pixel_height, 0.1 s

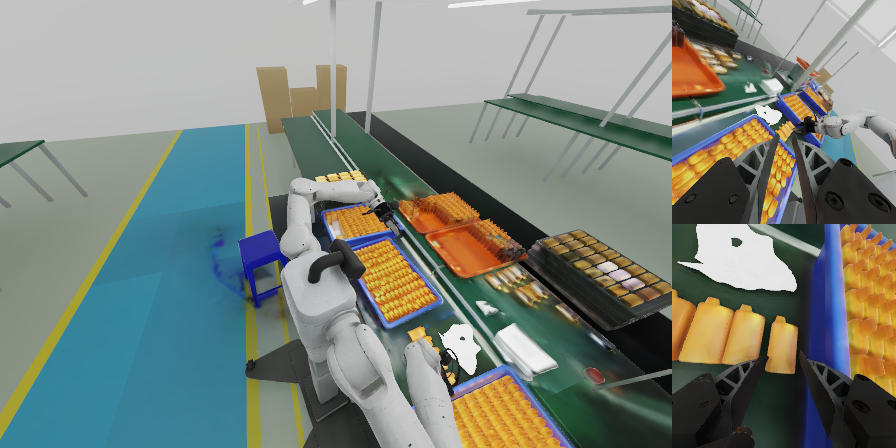R 398 988 228, 52 85 -3, 40 -28 -87, 47. L 287 692 702, 52 40 -75, -47 -60 -65, 21. Camera 1024, 0 67 75, 100 0 0

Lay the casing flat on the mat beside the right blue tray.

R443380046500500500499 L401235332500500500501
